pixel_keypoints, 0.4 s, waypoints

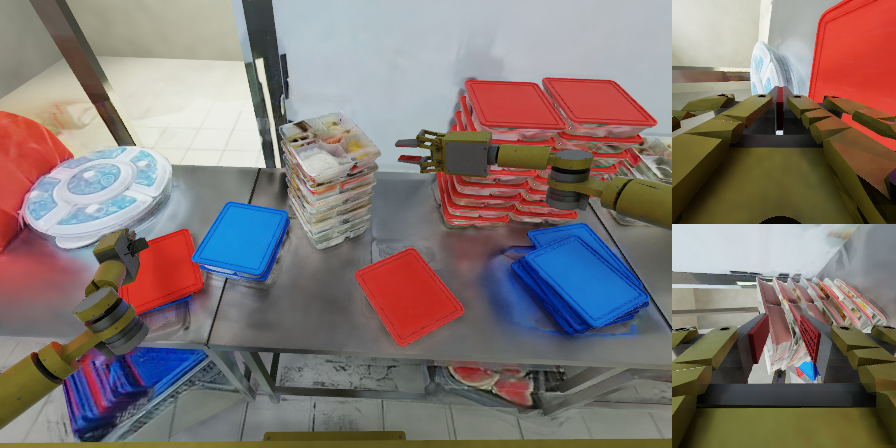R 169 -183 801, -81 -17 56, 27 74 61, 34. L -534 30 828, -40 -29 87, 22 89 40, 0. Base. Head 0 49. Camera 810, 0 -65 -76

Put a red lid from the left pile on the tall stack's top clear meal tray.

R615395500565375497568407503 L287543500297522500294512500 B521500503 E500500
